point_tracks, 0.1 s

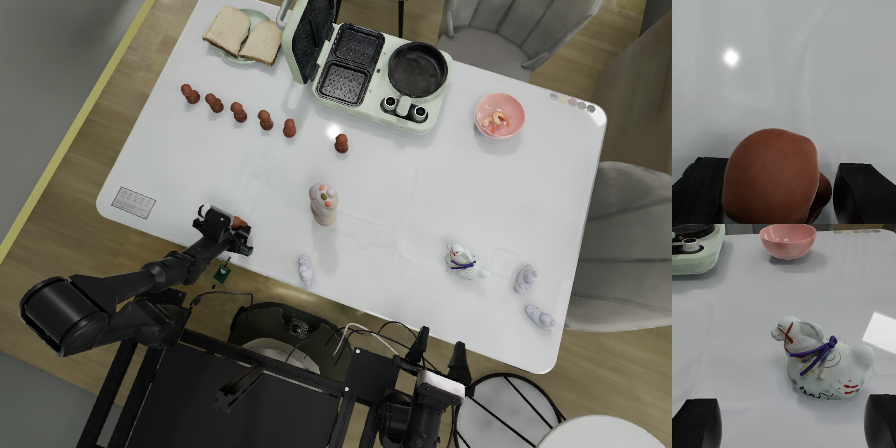R 208 231 714, 34 -80 49, 93 35 -7, 55. L -254 5 938, 30 -40 86, 89 45 -10, 38. Camera 944, 0 -21 -98
0: (427.9, 404.8, 0.655)
1: (423.1, 333.9, 0.717)
2: (459.6, 348.4, 0.711)
10: (209.7, 247.3, 0.834)
11: (247.3, 231.1, 0.935)
12: (228.2, 221.1, 0.940)

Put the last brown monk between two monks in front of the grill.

0: (427.9, 404.8, 0.655)
1: (422.9, 333.8, 0.717)
2: (459.8, 348.4, 0.711)
10: (209.6, 247.3, 0.832)
11: (241.2, 227.2, 0.934)
12: (234.5, 223.7, 0.936)
